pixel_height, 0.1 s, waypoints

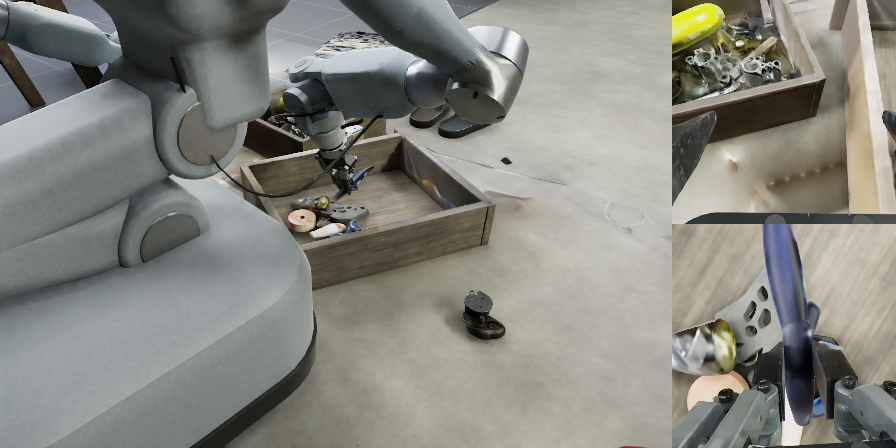R 20 658 1040, 21 94 27, 78 0 -62, 19. L -223 551 1266, 72 57 40, 49 -1 -87, 101. Camera 775, 0 59 81, 100 0 0

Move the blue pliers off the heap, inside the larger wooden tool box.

R346189119500500501481
